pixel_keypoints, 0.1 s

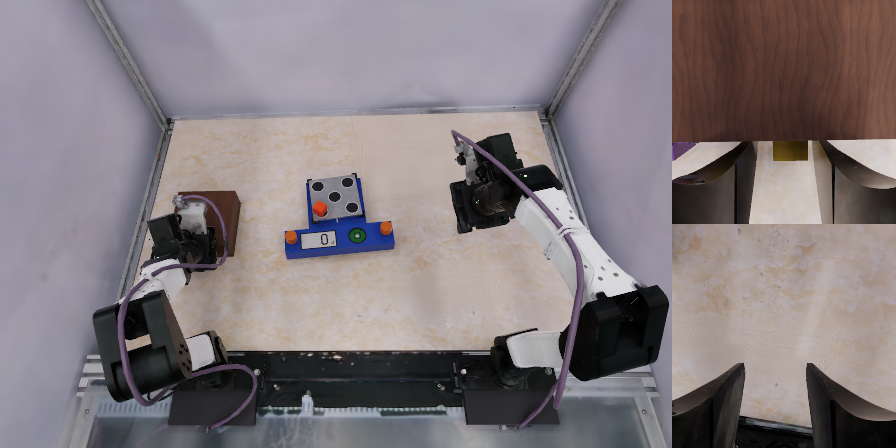R 289 0 901, -5 11 99, 98 -20 7, 44. L -320 78 1041, 4 -19 98, 100 0 -4, 40. Camera 967, -4 -49 -87

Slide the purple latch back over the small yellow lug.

R658490500619506500649496500 L351572488381551490359551490
